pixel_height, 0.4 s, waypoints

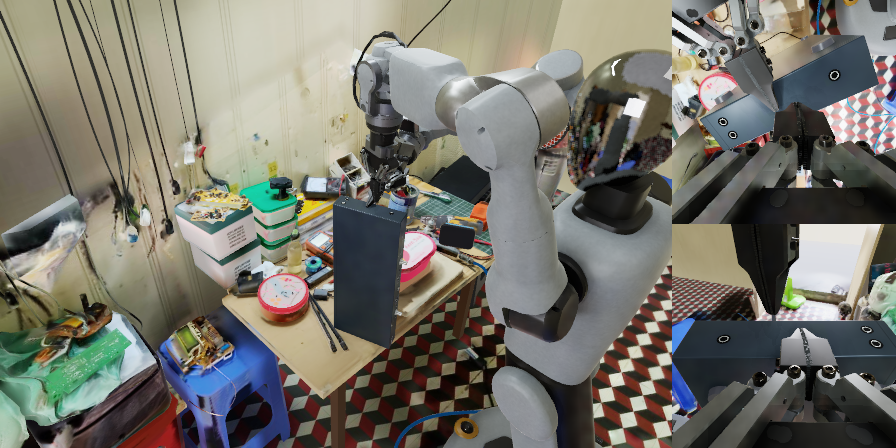R 72 597 904, -49 27 -83, -87 -3 50, 1. L 87 571 889, -3 100 4, 59 5 -81, 3. Camera 1023, 0 59 81, 100 0 0

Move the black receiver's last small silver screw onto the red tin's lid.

R371211405502500496501 L318188440517500496497
